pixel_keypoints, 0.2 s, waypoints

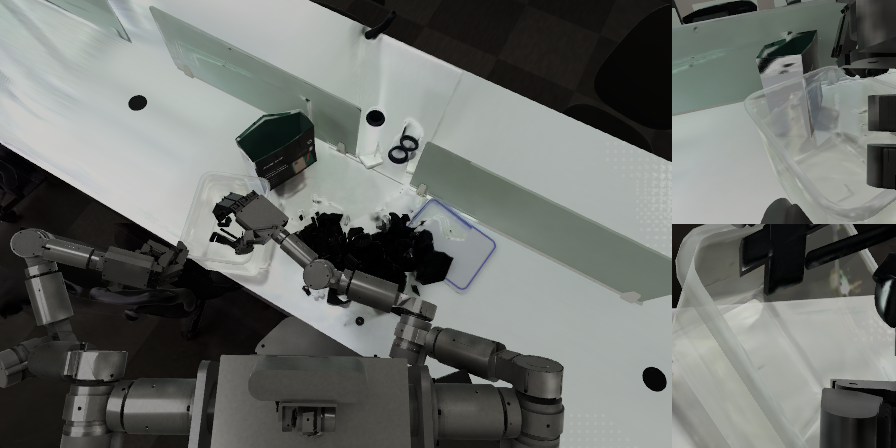R -278 22 1156, -56 47 68, 32 88 -35, 86, tips -58 -43 148, -83 -140 146, -59 -159 143, -6 -90 64. L -469 71 1114, -1 -51 86, 100 0 1, 44, tips -58 83 128, -64 133 124, -41 158 128, -11 105 32. Camera 1348, 1 -35 -94

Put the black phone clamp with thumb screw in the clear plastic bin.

R418479499397491496404531503t500500500i499499500r500500500 L309581501340539501313539500t500501499i500499500m500499500r500500500
